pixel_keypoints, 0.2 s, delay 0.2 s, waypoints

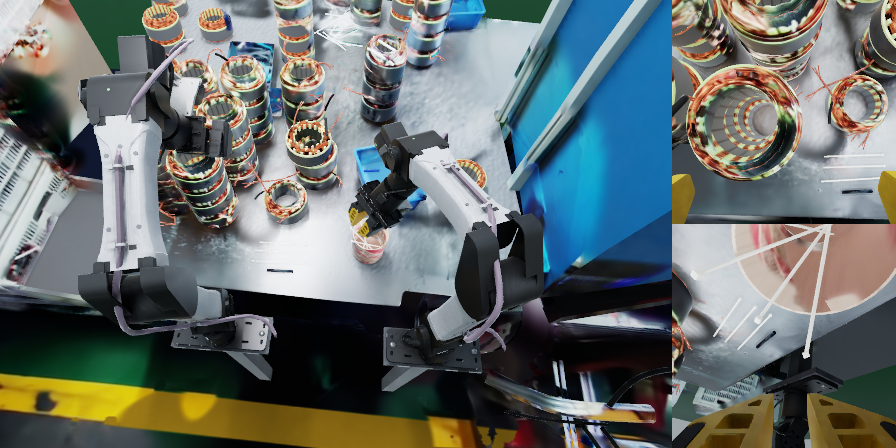R 50 3 815, -49 54 69, 54 80 -25, 16. L -264 -152 715, 1 1 100, 100 7 -1, 94. Camera 878, 2 -48 -88

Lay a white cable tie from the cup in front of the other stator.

R560461513523500510529517510 L331353500
